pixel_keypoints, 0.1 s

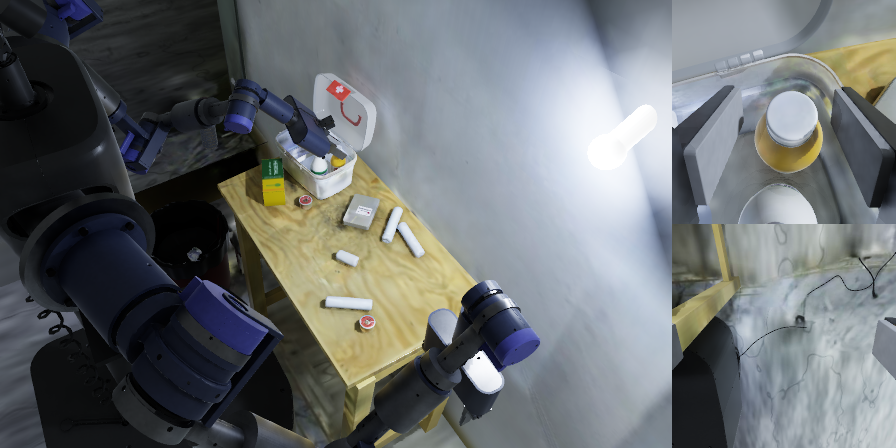R 202 307 1047, -1 66 75, 47 66 -58, 90. L 5 -190 1484, 64 33 70, 32 71 -63, 42. Camera 1110, 0 -66 -75

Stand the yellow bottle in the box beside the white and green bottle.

R623707500 L471357500506399502498378498
